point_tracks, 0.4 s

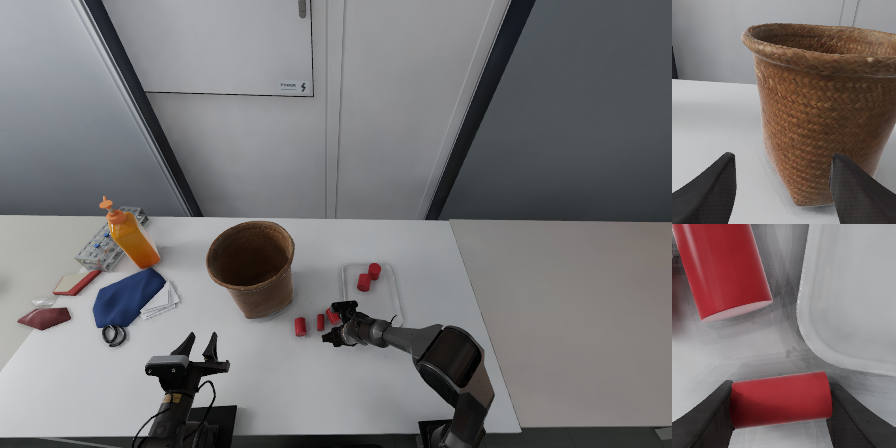R 33 356 870, -11 45 89, 98 -9 17, 51. L -323 276 665, -1 -62 78, 100 -1 0, 53. Camera 897, 3 -68 -73
0: (352.6, 332.2, 0.764)
1: (335.5, 337.7, 0.864)
2: (357.1, 334.1, 0.876)
10: (181.8, 391.9, 0.571)
11: (218.3, 337.3, 0.665)
12: (188.3, 337.7, 0.665)

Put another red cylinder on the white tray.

0: (354.0, 329.5, 0.742)
1: (342.9, 334.4, 0.846)
2: (351.8, 332.9, 0.850)
10: (181.7, 391.9, 0.571)
11: (218.4, 337.3, 0.665)
12: (188.1, 337.7, 0.665)
